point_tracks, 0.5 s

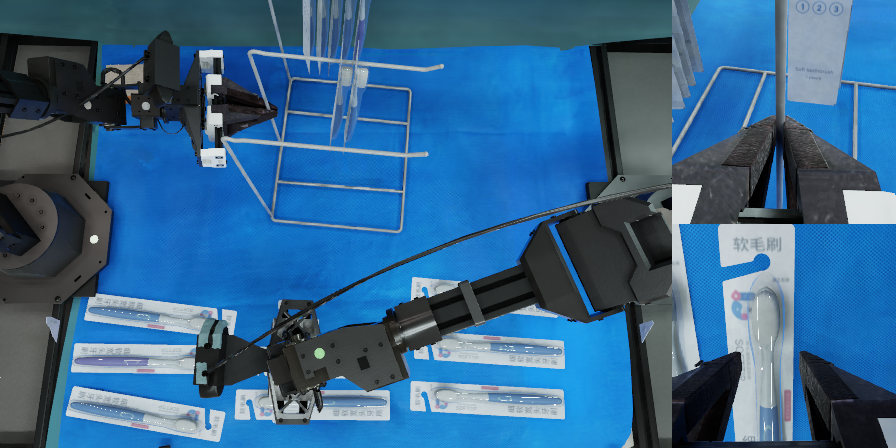R -65 192 711, -17 24 96, 2 -97 24, 32. L -92 -157 688, 98 -3 20, 7 97 -21, 2. Camera 768, 1 -24 -97
0: (298.3, 361.0, 0.596)
1: (289.3, 377.8, 0.705)
2: (291.0, 340.0, 0.718)
10: (178.9, 108.9, 0.665)
11: (269.7, 117.8, 0.686)
12: (269.0, 103.2, 0.691)

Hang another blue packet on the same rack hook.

0: (298.3, 360.9, 0.608)
1: (290.7, 377.2, 0.717)
2: (292.6, 339.7, 0.729)
10: (179.1, 109.0, 0.665)
11: (269.8, 117.2, 0.686)
12: (269.2, 103.8, 0.690)
